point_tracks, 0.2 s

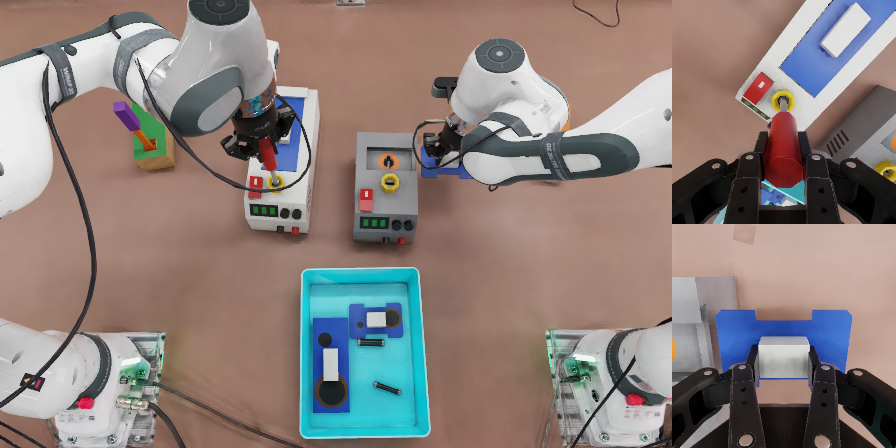R 244 -138 1023, 1 32 95, 100 3 -2, 41. L -128 -133 875, 2 34 94, 82 -55 18, 27. Camera 1054, -1 -32 -95
0: (462.6, 132.1, 0.909)
1: (435.1, 159.6, 1.024)
2: (463.5, 160.3, 1.022)
10: (254.5, 115.8, 0.763)
11: (277.2, 145.4, 0.880)
12: (255.8, 158.7, 0.871)

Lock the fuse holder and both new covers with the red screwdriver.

0: (462.6, 132.1, 0.909)
1: (444.3, 159.8, 1.023)
2: (454.1, 160.0, 1.023)
10: (254.8, 117.1, 0.767)
11: (271.5, 151.6, 0.880)
12: (261.2, 155.3, 0.878)
